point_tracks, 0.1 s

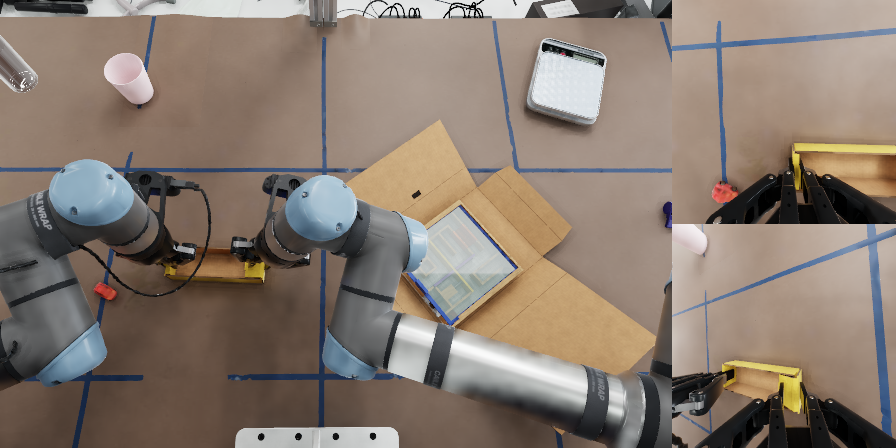R -137 69 779, -41 30 86, 91 19 36, 27. L -301 69 790, -5 34 94, 100 6 3, 10. Camera 792, 1 -35 -94
0: (279.3, 245.0, 0.675)
1: (246.9, 260.0, 0.770)
2: (272.3, 264.1, 0.787)
10: (146.9, 242.0, 0.677)
11: (179.0, 262.4, 0.790)
12: (162.6, 261.6, 0.789)

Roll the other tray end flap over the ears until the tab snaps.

0: (260.0, 245.0, 0.669)
1: (243.8, 262.6, 0.775)
2: (269.8, 265.3, 0.783)
10: (146.8, 241.8, 0.677)
11: (176.4, 262.2, 0.790)
12: (165.1, 261.6, 0.790)
